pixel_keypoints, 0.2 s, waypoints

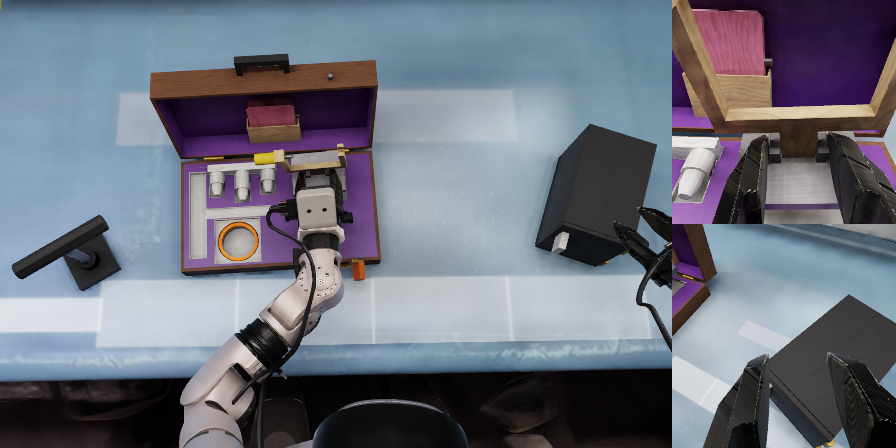R 350 -3 751, -42 -62 66, 88 -45 13, 32. L -26 -72 916, -5 -86 50, 99 -9 -6, 34. Camera 940, 0 -27 -96

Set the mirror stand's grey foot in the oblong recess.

R868602500775513499815481500 L485539512488429513474432511
